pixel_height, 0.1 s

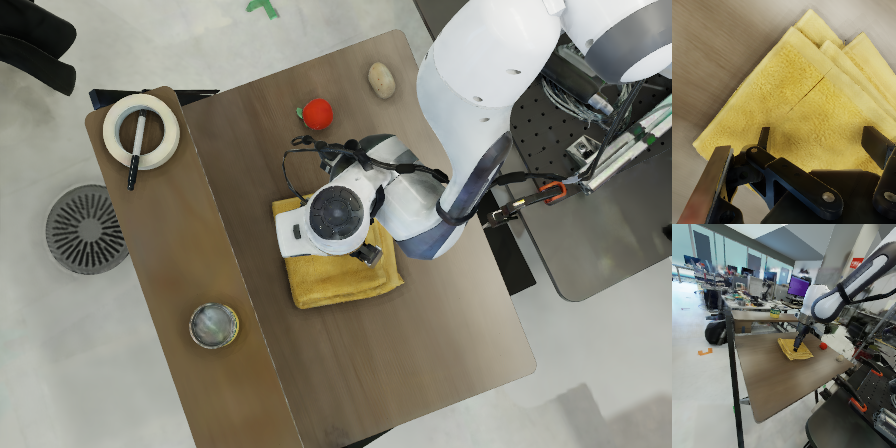R 6 1385 153, 2 100 2, 82 0 -58, 89. Camera 1402, 0 99 13, 100 0 0

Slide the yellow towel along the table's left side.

R335222017497497501499
